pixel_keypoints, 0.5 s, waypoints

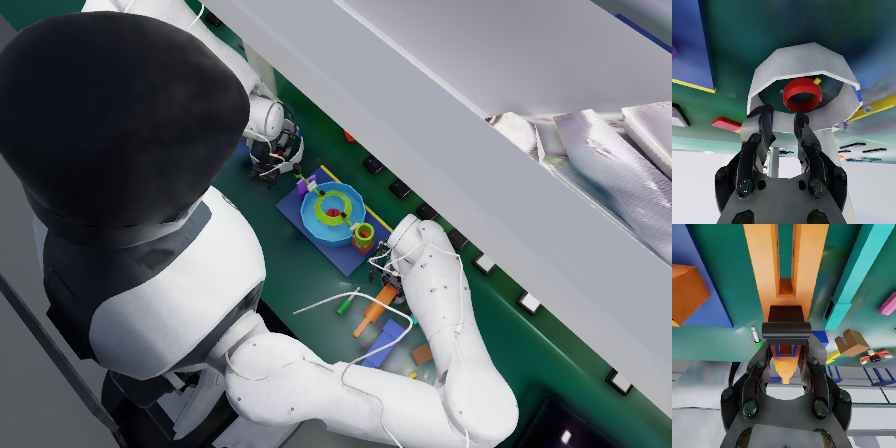R 134 153 1071, -9 45 89, 77 59 -23, 35. L -149 -213 1220, 8 10 99, -95 -29 11, 27. Camera 1131, 0 -35 -94

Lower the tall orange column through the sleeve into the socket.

R557575428551572443559576453 L435362500438380500452385500
